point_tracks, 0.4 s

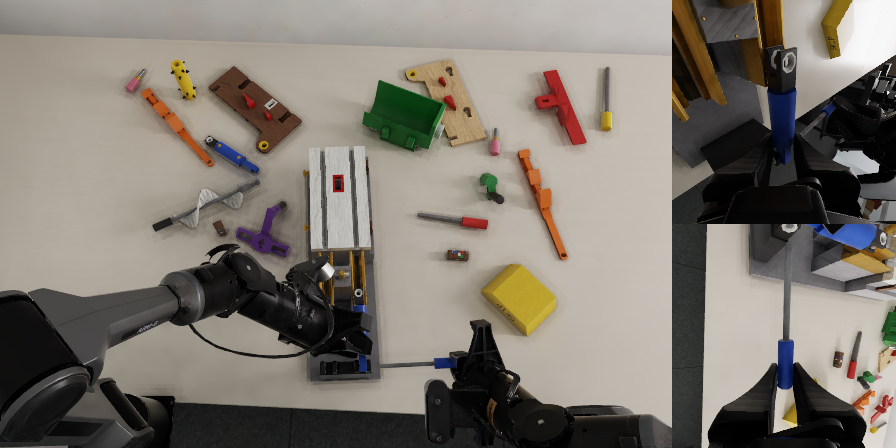R 173 197 735, -19 -12 97, -4 -99 -13, 14. L 30 172 736, 69 48 54, 70 -25 -67, 20. Camera 840, -1 -38 -93
0: (501.7, 402.6, 0.618)
1: (459.1, 375.1, 0.737)
2: (458.8, 352.3, 0.733)
10: (294.8, 313.7, 0.671)
11: (367.8, 344.9, 0.723)
12: (347.5, 347.5, 0.749)

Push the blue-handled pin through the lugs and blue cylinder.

0: (501.7, 402.6, 0.618)
1: (459.0, 370.5, 0.736)
2: (458.9, 356.9, 0.734)
10: (296.0, 311.6, 0.676)
11: (364.2, 346.5, 0.730)
12: (351.2, 348.1, 0.747)
